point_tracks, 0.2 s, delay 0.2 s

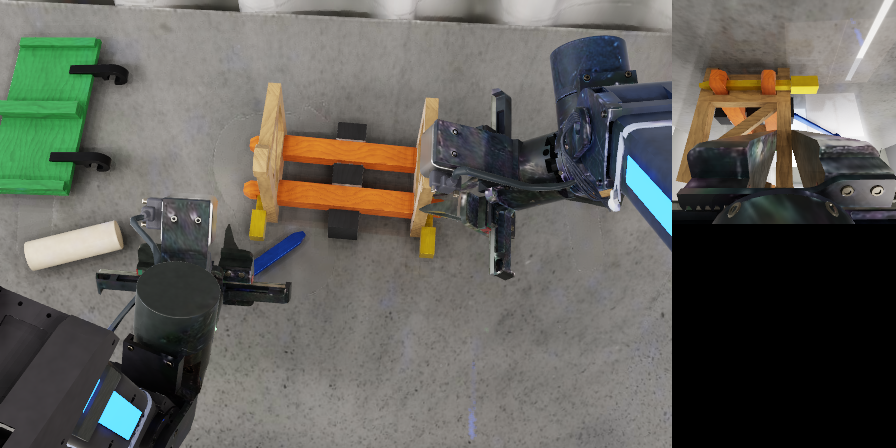R 91 -22 808, -72 19 67, -8 93 -35, 14. L -120 12 825, 7 -60 80, -100 -8 3, 28. Camera 834, 0 -35 -94
0: (545.7, 170.9, 0.727)
1: (433.5, 184.3, 0.814)
2: (432.1, 217.7, 0.802)
10: (184.3, 322.7, 0.729)
11: (185.6, 234.3, 0.826)
12: (235.7, 238.3, 0.825)

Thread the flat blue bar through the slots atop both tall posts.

0: (545.6, 170.9, 0.727)
1: (433.1, 190.9, 0.811)
2: (432.3, 210.6, 0.804)
10: (166.0, 319.3, 0.723)
11: (169.7, 229.6, 0.819)
12: (220.4, 233.9, 0.817)
